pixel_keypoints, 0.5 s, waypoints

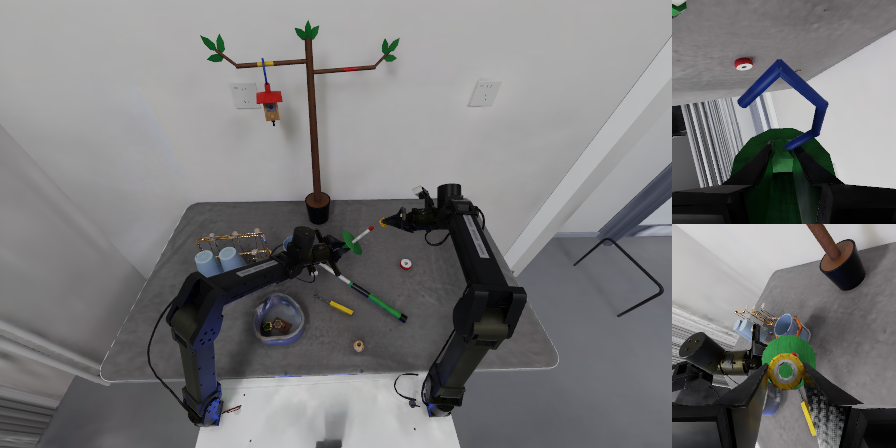R 156 -4 794, -84 5 54, 54 15 83, 28. L 33 78 868, 78 -9 62, -43 -79 43, 16. Camera 880, 1 -68 -73

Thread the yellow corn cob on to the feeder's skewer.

R592495500550497515552499485 L480539494509525489511534498
